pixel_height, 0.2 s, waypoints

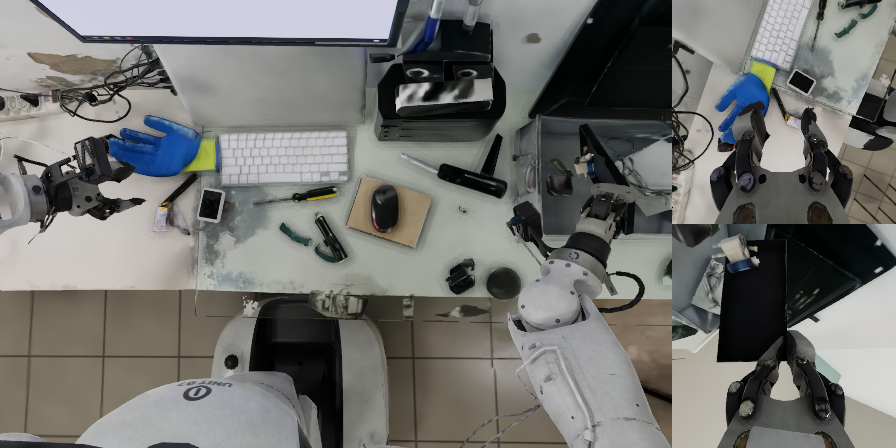R 405 676 119, 56 28 78, -38 -75 54, 2. L -418 772 147, 62 74 25, 36 0 -93, 47. Camera 926, -5 99 10, 100 5 0

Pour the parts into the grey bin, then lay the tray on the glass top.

R592191245496496479498 L134187155500500500501
